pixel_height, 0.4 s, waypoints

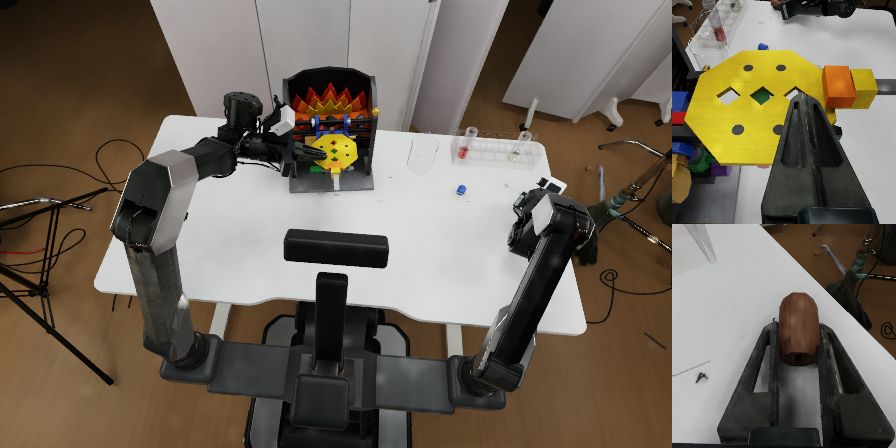R 586 889 600, 60 35 72, 77 0 -64, 22. L -29 633 535, 97 24 4, 4 -2 -100, 0. Camera 902, 1 87 50, 100 -1 0

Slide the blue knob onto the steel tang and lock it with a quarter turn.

R511200077513486538478 L320155269
